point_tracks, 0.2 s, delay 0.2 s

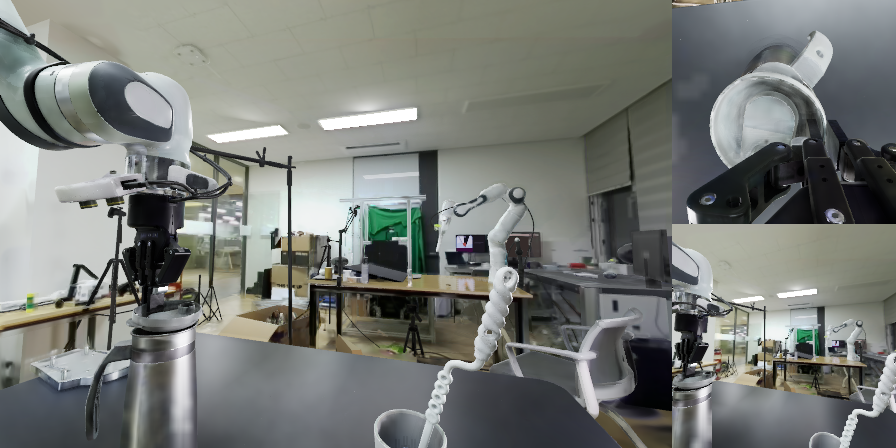R -282 120 416, 0 100 -8, -91 3 42, 7. Camera 352, 0 -100 7
0: (156.8, 224.4, 0.427)
1: (157.8, 303.3, 0.411)
2: (146.7, 301.7, 0.422)

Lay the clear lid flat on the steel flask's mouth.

0: (156.2, 224.2, 0.426)
1: (155.5, 302.9, 0.412)
2: (147.4, 301.7, 0.421)
